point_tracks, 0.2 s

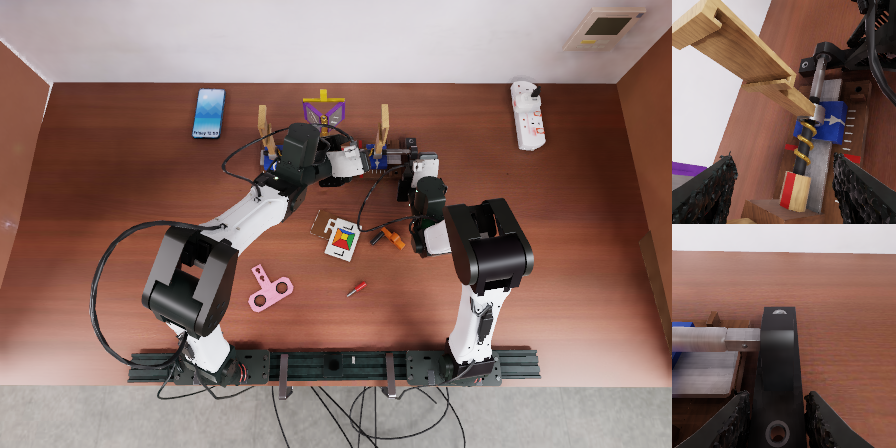R 198 -143 958, -1 -76 65, 100 -2 -1, 26. L 33 -160 842, 66 -38 65, 24 92 30, 51. Camera 903, 0 -31 -95
0: (421.5, 201.7, 0.880)
1: (405.0, 168.0, 0.958)
2: (423.0, 167.6, 0.958)
10: (313.4, 168.0, 0.764)
11: (354.4, 167.9, 0.853)
12: (347.2, 136.9, 0.831)

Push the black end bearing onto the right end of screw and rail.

0: (420.8, 201.6, 0.880)
1: (409.6, 167.7, 0.958)
2: (417.4, 167.6, 0.958)
10: (313.4, 167.9, 0.764)
11: (354.5, 168.1, 0.853)
12: (347.2, 136.5, 0.831)
